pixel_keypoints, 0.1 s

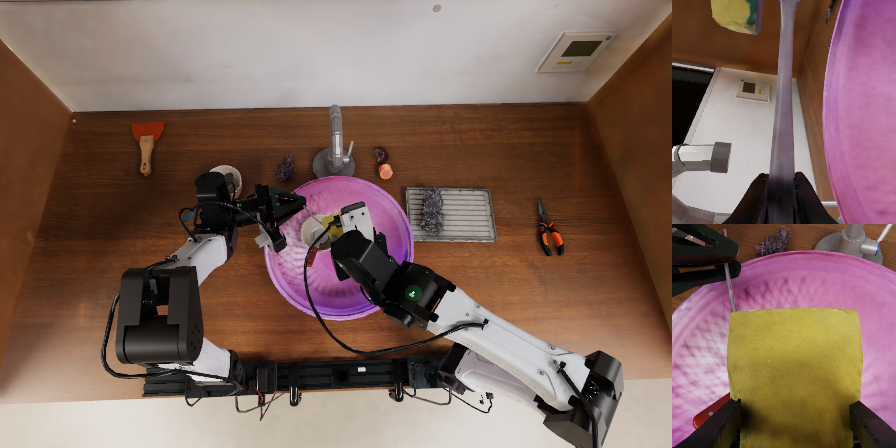R 19 25 725, -31 -40 86, 93 -32 19, 44. L -77 -46 789, 97 -19 17, -4 55 83, 12. Camera 915, 1 -36 -93

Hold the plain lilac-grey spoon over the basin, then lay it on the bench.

R532565511500528515525515509 L409481502463468501464460513
